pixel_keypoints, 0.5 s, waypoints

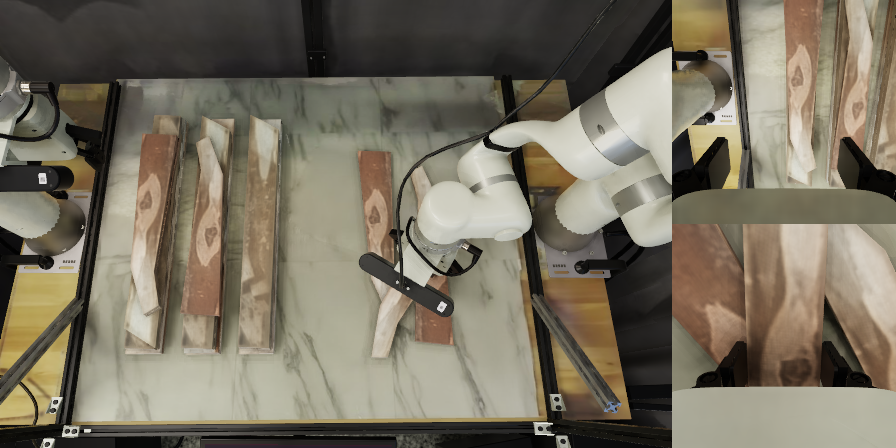R 170 76 964, 2 35 94, -85 -49 20, 59. L -407 -93 734, 0 34 94, 100 -1 0, 88. Camera 954, -1 -34 -94

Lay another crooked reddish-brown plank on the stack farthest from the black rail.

R578505449585549456554526454 L187346500272410500199410500
